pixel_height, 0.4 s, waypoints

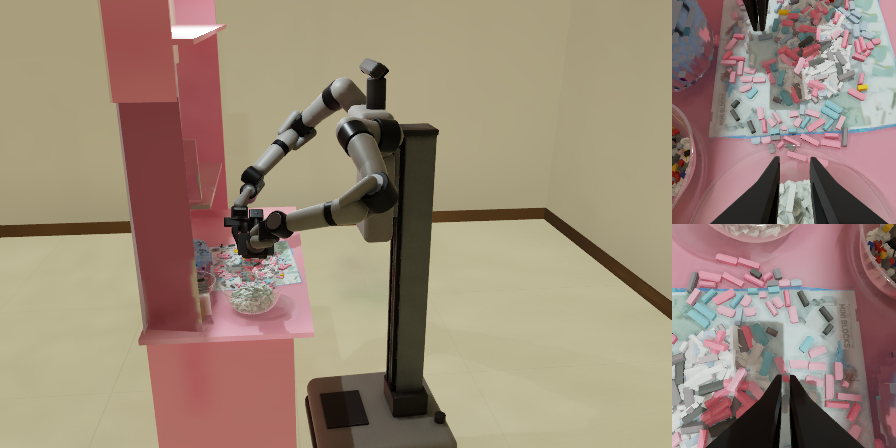R -317 748 1836, 4 78 -62, -98 -7 -16, 5. L -246 707 1675, -18 66 73, 98 9 17, 19. Base. Camera 850, 0 34 94, 100 0 0

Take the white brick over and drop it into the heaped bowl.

R241243114469496495495 L252252139524501505501
